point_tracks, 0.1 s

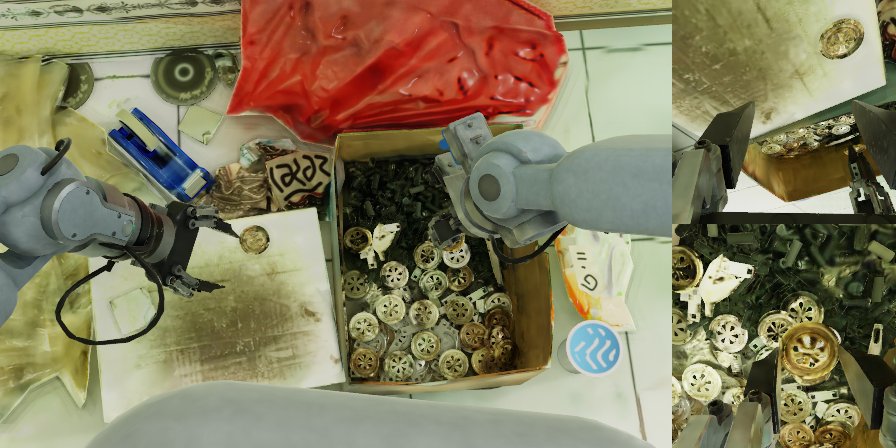R 150 16 1116, -9 21 97, 91 -37 17, 38. L -131 43 1019, 48 22 85, 27 -96 10, 59. Camera 1178, 0 -25 -97
0: (474.3, 215.8, 0.999)
1: (431.4, 244.3, 1.111)
2: (470.8, 227.6, 1.121)
10: (160.7, 239.6, 0.917)
11: (235.7, 228.5, 1.023)
12: (216.5, 292.6, 1.015)

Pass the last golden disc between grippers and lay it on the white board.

0: (465.9, 213.0, 0.974)
1: (424.4, 241.3, 1.087)
2: (460.4, 227.6, 1.095)
10: (164.1, 238.8, 0.918)
11: (239.9, 228.9, 1.022)
12: (225.0, 289.4, 1.014)
